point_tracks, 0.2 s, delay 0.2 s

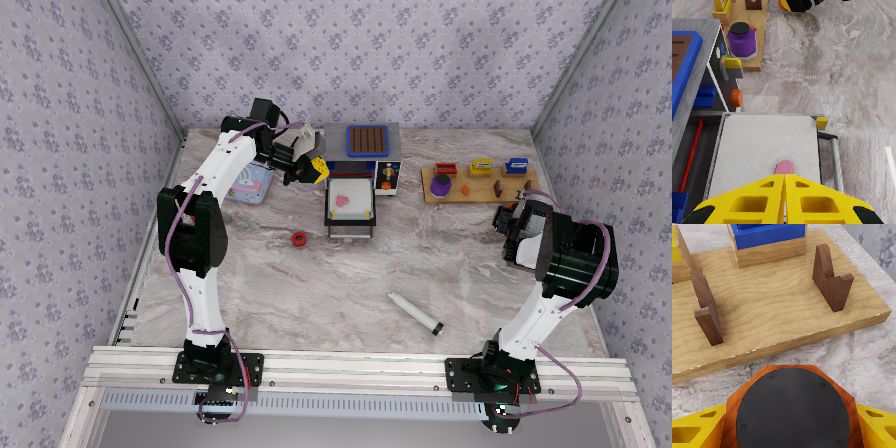R 487 -28 1030, 30 -43 85, 94 27 -19, 52. L -29 -121 899, 87 27 41, 0 84 -55, 0. Camera 906, -2 -53 -85
0: (520.3, 233.8, 0.928)
1: (501.6, 210.3, 1.037)
2: (528.8, 217.3, 1.024)
10: (276.5, 155.4, 0.850)
11: (323.8, 176.1, 0.894)
12: (323.9, 169.7, 0.905)

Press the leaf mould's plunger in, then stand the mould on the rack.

0: (520.5, 233.4, 0.926)
1: (503.9, 210.2, 1.033)
2: (526.8, 216.0, 1.022)
10: (290.5, 154.4, 0.843)
11: (337.5, 175.1, 0.886)
12: (337.6, 168.4, 0.897)
